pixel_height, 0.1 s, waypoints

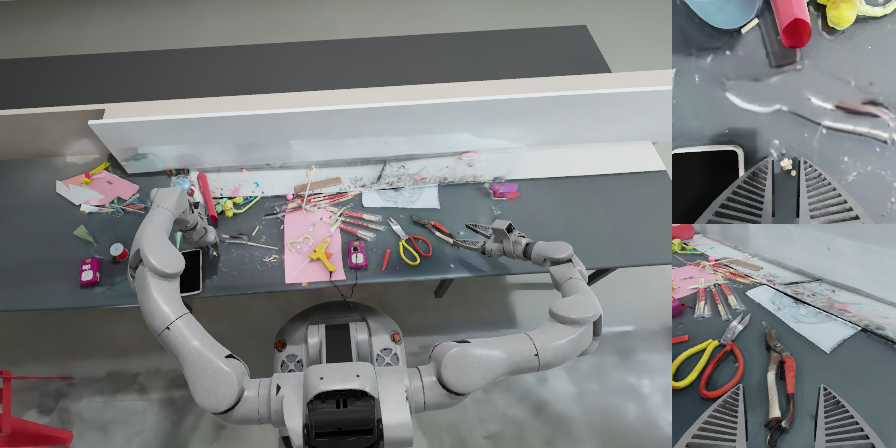R 420 1272 640, -59 60 54, 67 -1 74, 69. L -473 1320 613, -1 100 9, 99 0 11, 22. Camera 1358, -2 88 47, 100 2 0

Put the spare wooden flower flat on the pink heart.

R463234086499500500501 L213250028500500500501
